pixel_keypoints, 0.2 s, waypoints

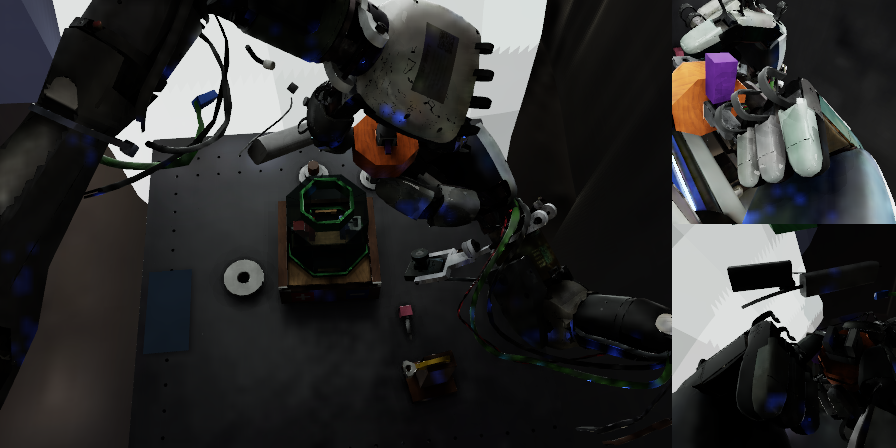R 48 -63 560, -59 -30 -75, 9 90 -43, 37, tips 40 102 67, 43 39 73, 23 74 2, 36 73 -13, 47 71 -29. L 45 -79 524, -6 58 81, 100 -1 8, 55, tips 33 -112 79, 31 -30 82, 25 -73 17, 41 -70 5, 56 -67 -8. Camera 690, 0 -50 -86

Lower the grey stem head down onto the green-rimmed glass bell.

R624468516568370519577453516t500500500i500500500 L560185507560356504526358510t500499500
